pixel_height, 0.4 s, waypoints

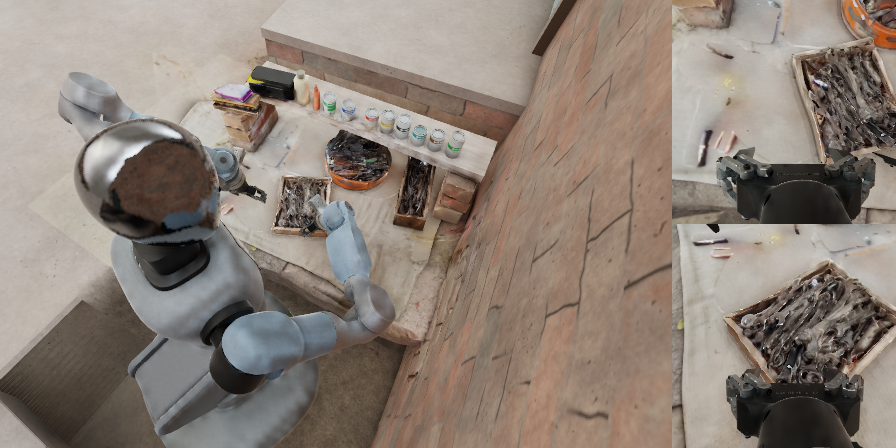R -100 1236 738, -37 84 40, 69 -4 72, 90. L -300 1121 774, 9 96 26, 95 0 -32, 104. Camera 1273, 0 86 51, 100 0 0

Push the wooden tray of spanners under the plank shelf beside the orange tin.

R304222038502500503497 L252199151
